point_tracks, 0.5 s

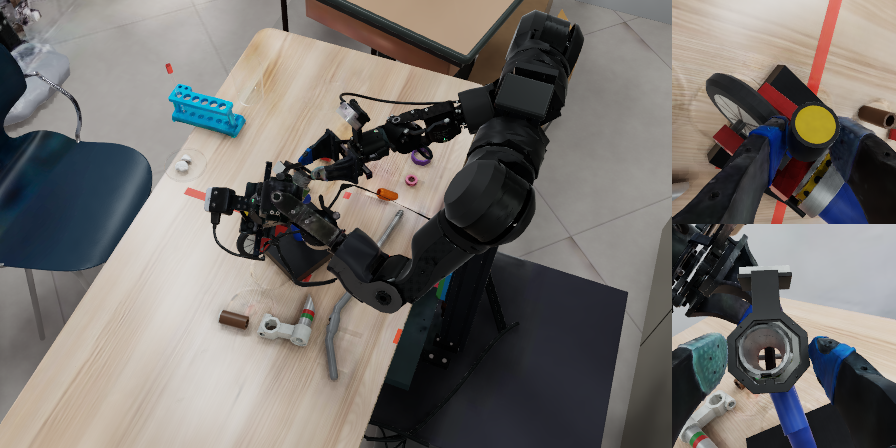R -50 -102 1301, -89 35 -30, -45 -55 70, 45. L -150 -16 1296, -32 10 94, 13 -98 15, 23. Camera 1240, 0 -56 -83
0: (366.1, 146.9, 1.337)
1: (316.0, 176.9, 1.279)
2: (300.7, 159.0, 1.324)
10: (268.2, 206.8, 1.183)
11: (254.5, 203.7, 1.300)
12: (251.1, 226.7, 1.293)

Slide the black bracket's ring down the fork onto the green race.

0: (364.2, 148.6, 1.338)
1: (308.7, 171.6, 1.294)
2: (304.0, 166.2, 1.308)
10: (268.2, 206.8, 1.184)
11: (253.5, 209.9, 1.298)
12: (252.0, 220.7, 1.295)
